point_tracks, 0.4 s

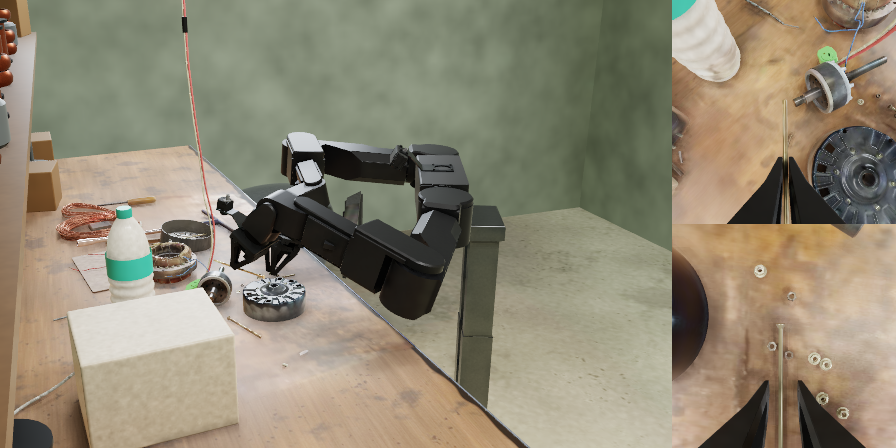R -153 108 1821, -34 93 12, -52 -30 80, 21. L -207 82 1564, -53 66 53, 45 -31 84, 5. Base. Camera 756, 0 -94 -34
0: (289.0, 222.4, 1.807)
1: (276.3, 271.9, 1.805)
2: (268.5, 266.0, 1.838)
10: (264.0, 225.0, 1.501)
11: (239.3, 261.4, 1.575)
12: (232.7, 265.6, 1.554)
base: (0.000, 0.000, 0.000)

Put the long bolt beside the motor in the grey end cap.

0: (289.1, 226.7, 1.810)
1: (276.1, 276.0, 1.808)
2: (268.3, 269.8, 1.843)
10: (263.9, 225.0, 1.501)
11: (238.6, 261.8, 1.573)
12: (233.2, 265.2, 1.556)
